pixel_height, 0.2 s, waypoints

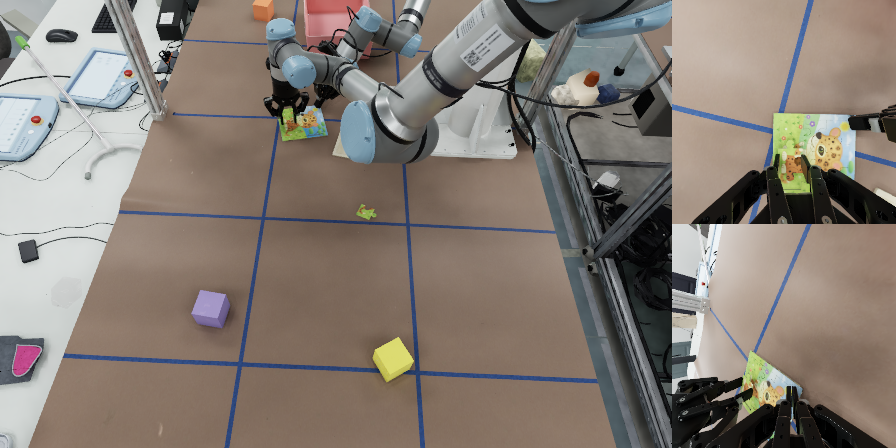R -37 998 1162, -50 82 -29, 71 58 41, 5. L -130 992 1077, 0 100 0, 97 0 23, 38. Camera 1017, 2 82 57, 100 -2 0

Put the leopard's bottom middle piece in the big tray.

R319104017501500499500 L289121018500502500462
